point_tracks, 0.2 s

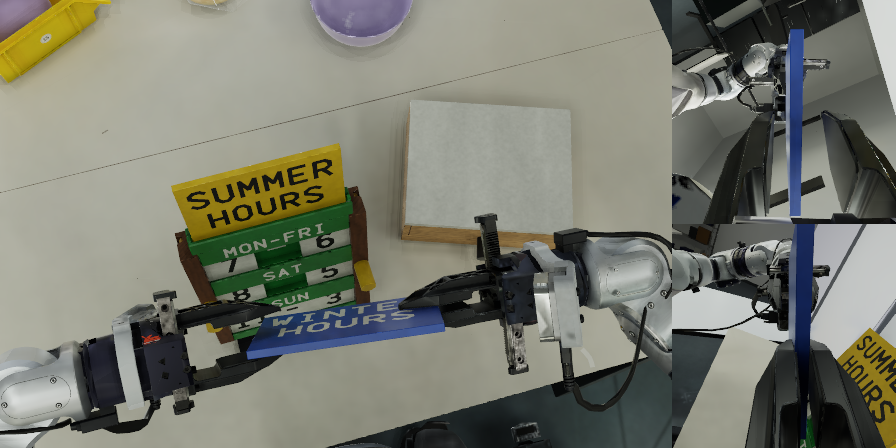R 60 65 612, -97 18 -18, -16 -98 -12, 6. L -51 81 607, 94 -20 28, -17 -97 -15, 26. Camera 939, 0 -31 -95
0: (560.9, 279.9, 0.633)
1: (417.9, 327.0, 0.613)
2: (412.9, 293.9, 0.610)
10: (105.4, 373.1, 0.574)
11: (262.7, 302.5, 0.603)
12: (273.8, 361.5, 0.611)

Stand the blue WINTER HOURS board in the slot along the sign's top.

0: (561.0, 279.8, 0.633)
1: (417.4, 323.1, 0.613)
2: (413.6, 297.5, 0.610)
10: (117.6, 371.3, 0.578)
11: (273.2, 302.5, 0.609)
12: (283.6, 359.3, 0.616)
